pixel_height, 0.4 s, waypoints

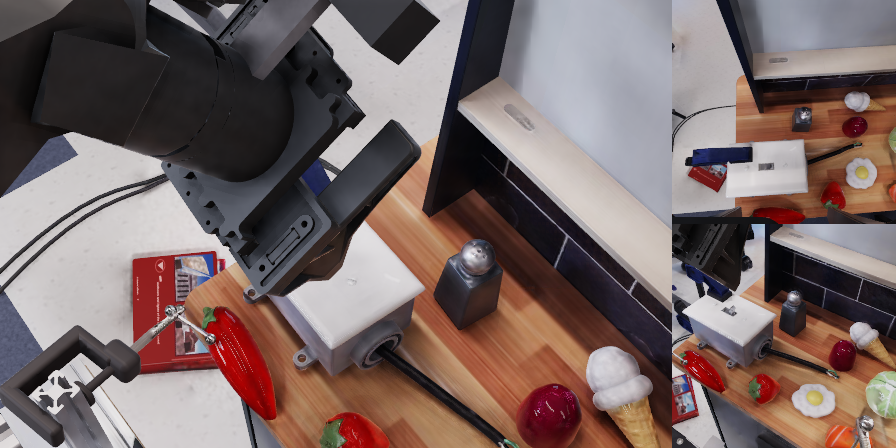R -28 449 290, 51 80 33, 54 0 -84, 74. Camera 625, 0 84 54, 100 0 0

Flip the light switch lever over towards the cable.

R282217179500500500500
